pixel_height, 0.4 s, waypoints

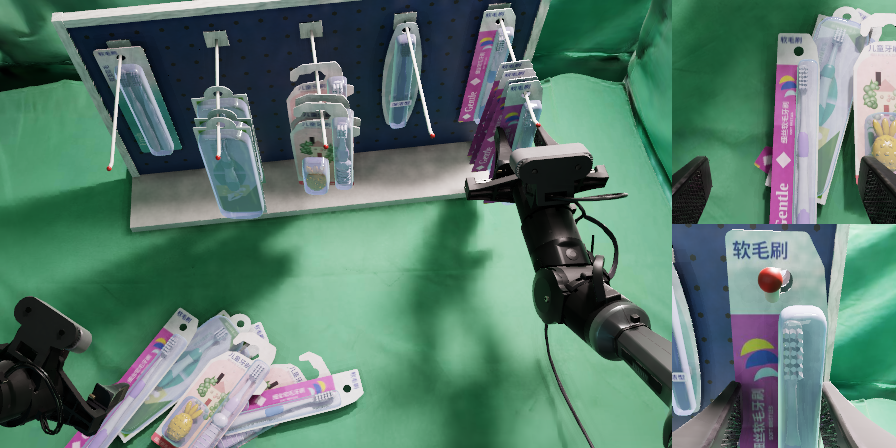R 208 676 498, -10 10 99, 99 -1 11, 40. L -305 765 235, 27 84 46, 85 2 -53, 82. Camera 908, -2 87 49, 100 2 0

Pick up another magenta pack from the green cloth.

R519137233501499500489 L085384140494505501501
